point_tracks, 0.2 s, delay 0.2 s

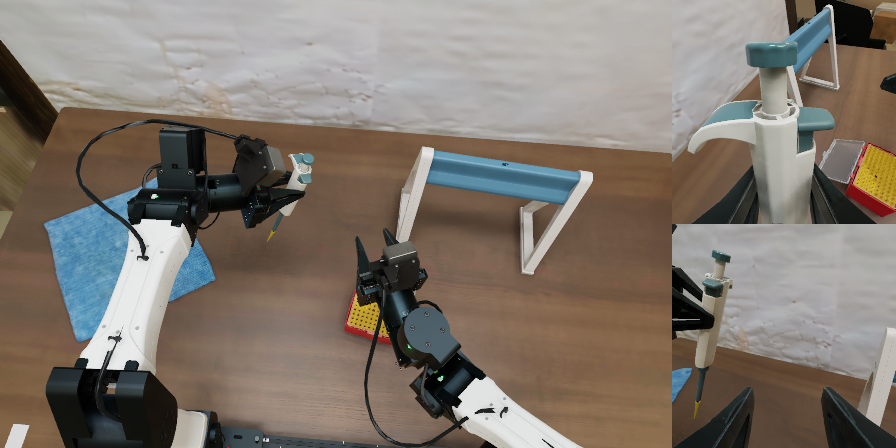R 60 27 700, -30 -86 41, 95 -25 16, 46. L -67 -61 718, 87 -12 47, 33 86 -38, 31. Camera 918, 2 -45 -89
0: (400.6, 312.5, 0.651)
1: (354.0, 246.4, 0.695)
2: (393.2, 235.7, 0.705)
10: (221.3, 193.1, 0.662)
11: (299.3, 199.6, 0.709)
12: (290.1, 173.6, 0.728)

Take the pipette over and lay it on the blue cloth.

0: (400.9, 317.0, 0.656)
1: (354.5, 252.0, 0.703)
2: (393.2, 241.2, 0.713)
10: (186.8, 193.2, 0.668)
11: (257.7, 205.3, 0.741)
12: (255.1, 195.4, 0.750)
